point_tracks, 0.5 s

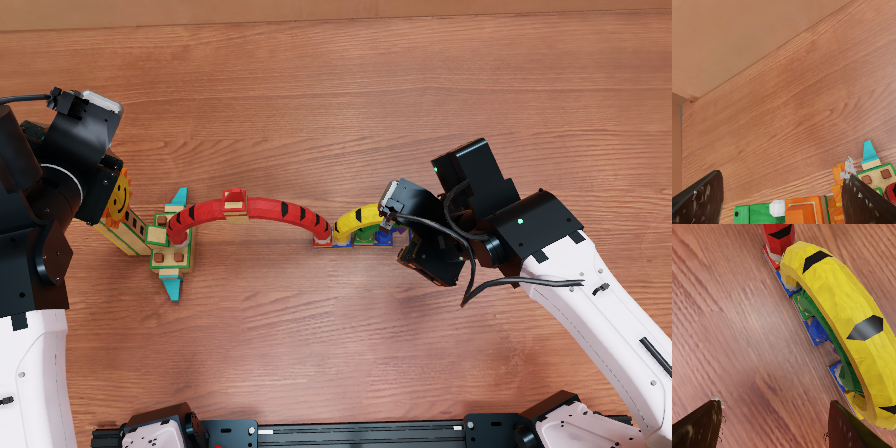R 105 29 771, -39 12 91, 46 -83 31, 50. L -287 -87 633, -13 -52 84, 85 38 36, 55. Camera 908, -1 -34 -94
0: (465.9, 236.1, 0.661)
1: (402.2, 267.3, 0.760)
2: (423.9, 223.9, 0.781)
10: (46.1, 197.9, 0.532)
11: (112.3, 159.8, 0.647)
12: (43.8, 131.2, 0.620)

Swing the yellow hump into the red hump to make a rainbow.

0: (454.0, 186.0, 0.659)
1: (410.7, 239.2, 0.759)
2: (415.7, 190.6, 0.781)
10: (30.8, 204.3, 0.526)
11: (90.1, 159.5, 0.639)
12: (16.7, 136.2, 0.607)
